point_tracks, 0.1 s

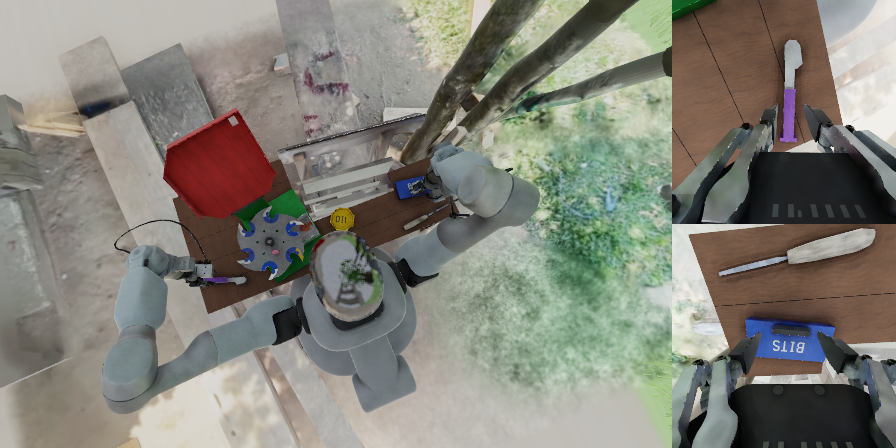R 345 -132 1177, 1 19 98, -95 30 -5, 75. L -460 207 1122, 29 33 90, 3 94 -35, 35. Camera 1626, 0 -18 -98
0: (431.2, 181.1, 1.059)
1: (433.1, 187.7, 1.179)
2: (410.9, 194.7, 1.175)
10: (193.0, 272.5, 1.014)
11: (215.0, 285.5, 1.112)
12: (216.7, 271.0, 1.131)

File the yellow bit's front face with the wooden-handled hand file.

0: (433.3, 185.9, 1.050)
1: (434.2, 191.7, 1.170)
2: (414.4, 201.4, 1.163)
10: (193.0, 272.5, 1.014)
11: (214.9, 285.6, 1.112)
12: (216.7, 270.9, 1.132)
